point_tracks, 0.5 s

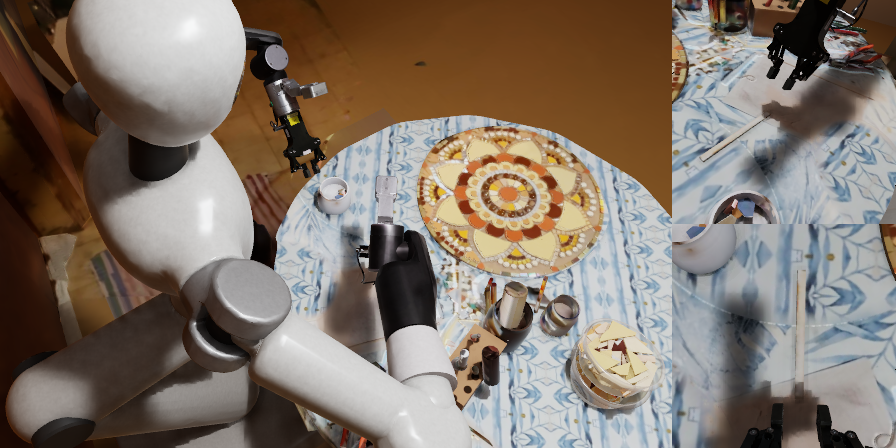R 93 62 1287, 3 7 100, 100 6 -4, 25. L -57 -123 1372, 36 92 15, -77 38 -51, 19. Camera 1208, 0 -53 -85
0: (381.9, 251.7, 1.168)
1: (369.0, 252.4, 1.288)
2: (390.0, 253.7, 1.287)
10: (291.4, 120.3, 1.354)
11: (304.3, 172.9, 1.362)
12: (317.7, 167.2, 1.381)

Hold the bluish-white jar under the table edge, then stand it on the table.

0: (382.2, 252.0, 1.167)
1: (369.4, 252.6, 1.288)
2: (390.7, 254.0, 1.286)
10: (288.7, 113.9, 1.351)
11: (301.0, 166.9, 1.363)
12: (314.6, 161.0, 1.383)
